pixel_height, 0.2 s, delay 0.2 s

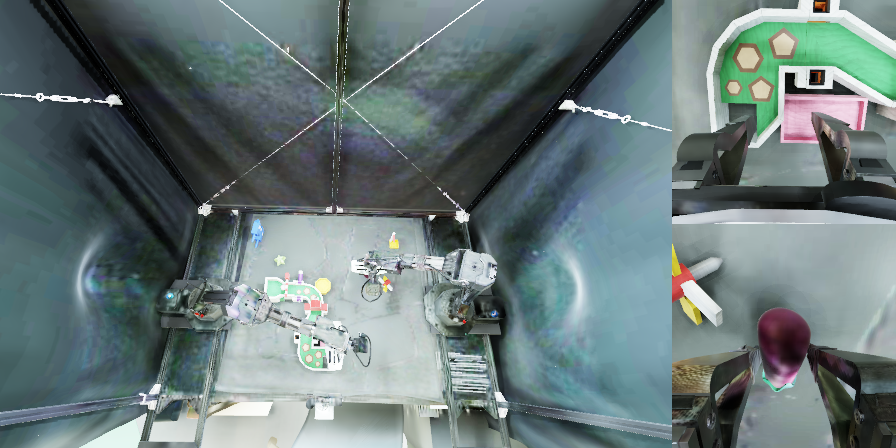R 162 1184 377, 0 100 8, -100 0 2, 32. L -3 1161 85, -20 98 0, -1 0 100, 54. Camera 1226, 2 90 45, 100 -2 0

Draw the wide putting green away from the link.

R369271039500500499468 L327348066500502500501
